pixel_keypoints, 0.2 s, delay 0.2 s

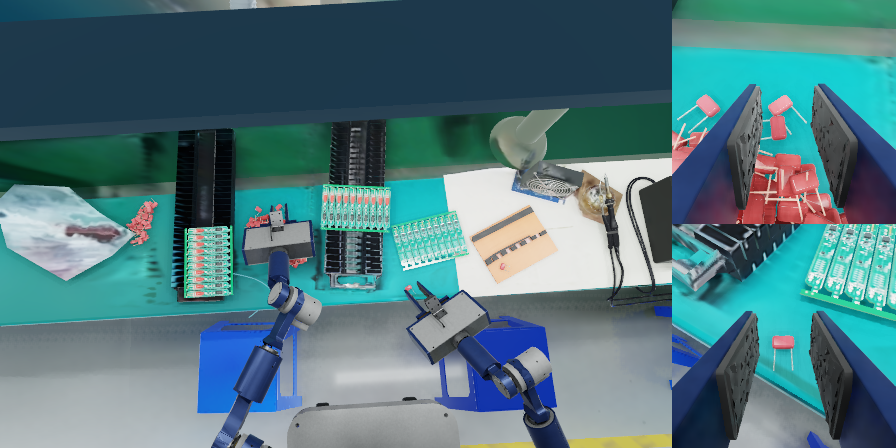R 186 160 1109, -40 -44 80, 83 -54 12, 27. L -138 -31 1162, -9 -55 83, 99 -13 3, 26. Camera 1162, 0 -22 -97

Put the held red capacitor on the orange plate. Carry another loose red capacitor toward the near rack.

R606645513567609511585589511 L444519509454476509433480508
